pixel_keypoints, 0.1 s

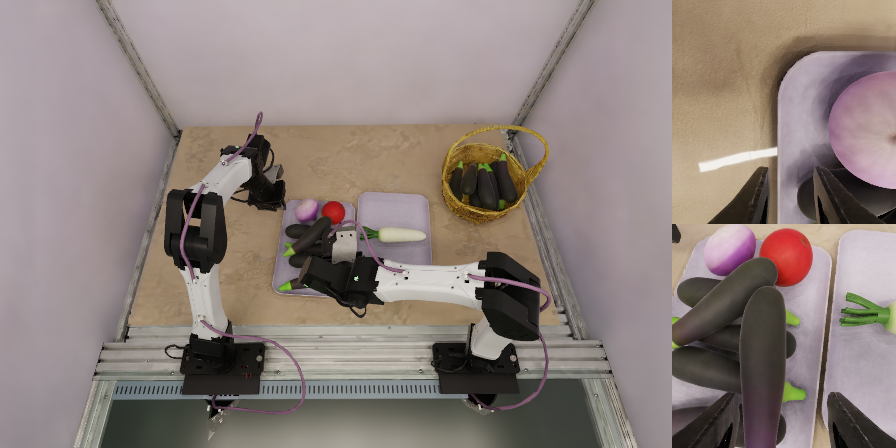R 11 81 895, -8 -29 95, 100 -8 6, 48. L -163 -48 1054, 29 42 86, 96 -10 -27, 27. Camera 954, -1 -49 -87

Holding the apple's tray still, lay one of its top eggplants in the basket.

R499586507481556507511551506 L425432488454454494437456497
